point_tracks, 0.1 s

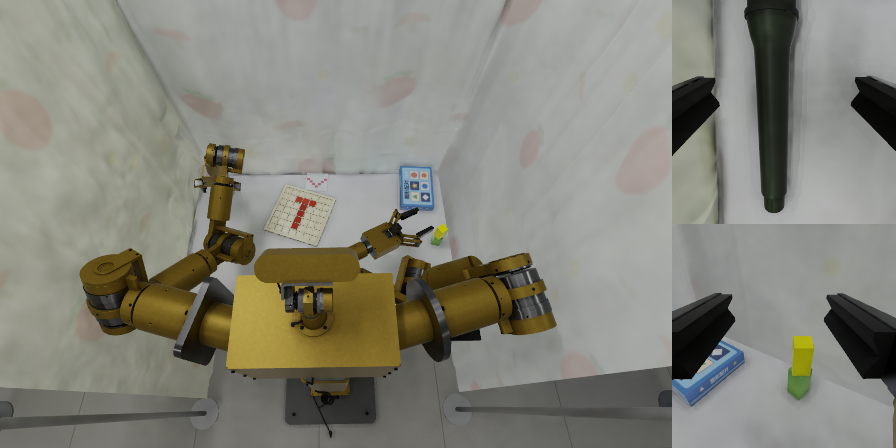R 288 -14 1167, 84 -37 39, 52 76 -40, 67. L -462 -127 1401, -25 21 94, 97 6 24, 91. Camera 1248, -1 -46 -89
0: (395.2, 233.5, 1.120)
1: (415.5, 210.1, 1.185)
2: (431.7, 229.9, 1.150)
10: (217.2, 182.0, 1.288)
11: (233.8, 193.0, 1.415)
12: (204.4, 190.7, 1.388)

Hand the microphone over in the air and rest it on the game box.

0: (395.0, 233.7, 1.122)
1: (415.4, 210.3, 1.186)
2: (431.6, 230.3, 1.151)
10: (215.4, 182.9, 1.294)
11: (227.3, 193.4, 1.416)
12: (207.8, 191.8, 1.399)
